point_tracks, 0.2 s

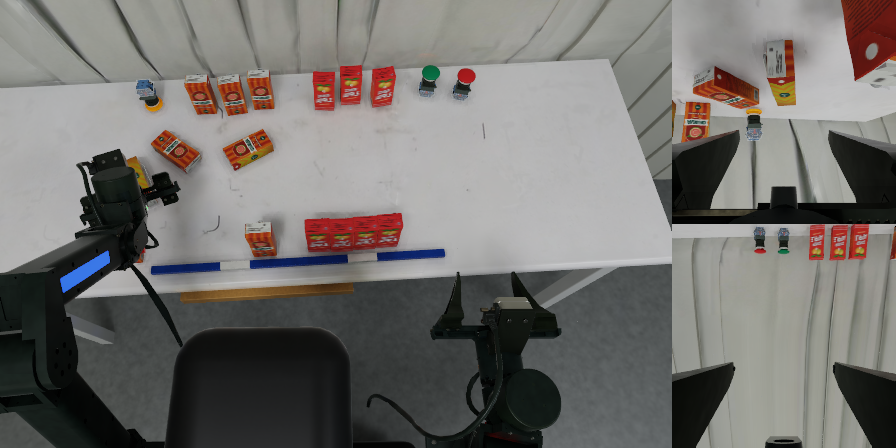R 219 83 689, -1 -88 47, -100 0 0, 79. L -390 -67 908, -33 -40 86, -92 33 -20, 81. Camera 927, 0 -39 -92
0: (499.9, 365.2, 0.633)
1: (520.1, 280.7, 0.689)
2: (452.2, 281.0, 0.689)
10: (130.0, 212.8, 0.805)
11: (105.8, 197.7, 0.898)
12: (159.0, 180.9, 0.918)

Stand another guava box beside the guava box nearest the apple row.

0: (499.9, 365.2, 0.633)
1: (520.3, 280.7, 0.689)
2: (452.0, 281.0, 0.689)
10: (144.0, 194.5, 0.825)
11: (114.6, 190.9, 0.915)
12: (163.9, 167.8, 0.941)
